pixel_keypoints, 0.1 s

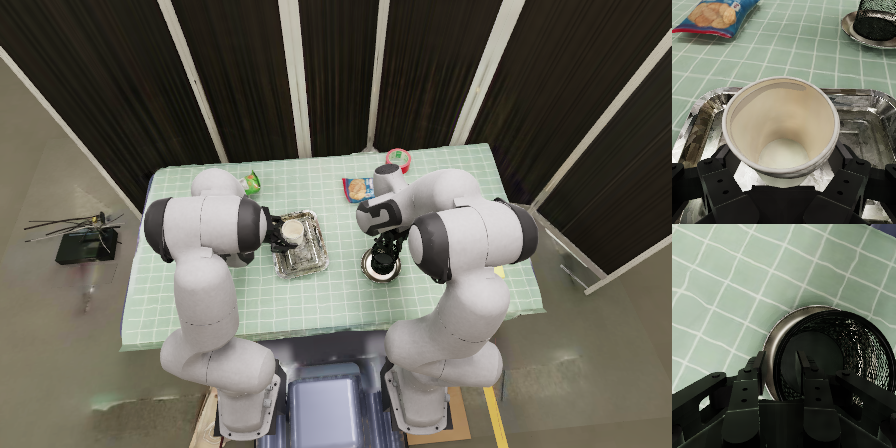R 196 84 1282, 17 72 67, -87 43 -25, 26. L -155 42 1345, 74 13 66, 28 83 -48, 73. Camera 1234, -1 -50 -86

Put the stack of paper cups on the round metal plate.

R556498500561535497555539502 L427511499459532502453502498
